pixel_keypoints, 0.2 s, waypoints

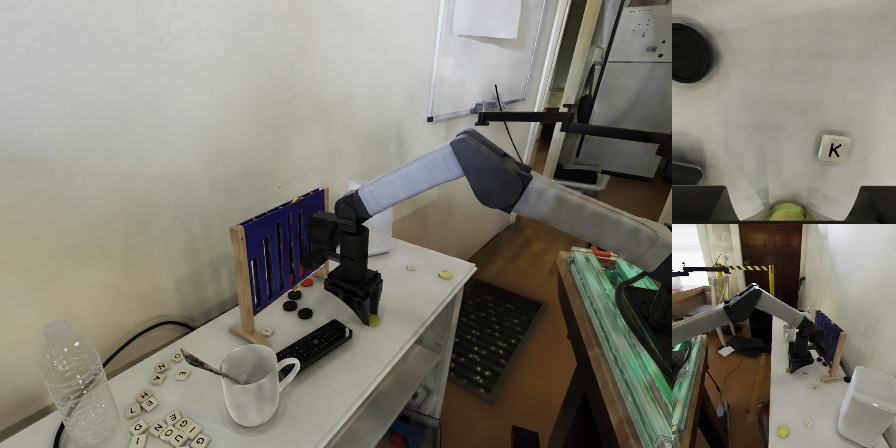R 73 197 760, 0 91 41, 55 -34 76, 28. Camera 504, 0 -91 -41

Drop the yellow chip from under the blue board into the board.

R534547484523627494533612487
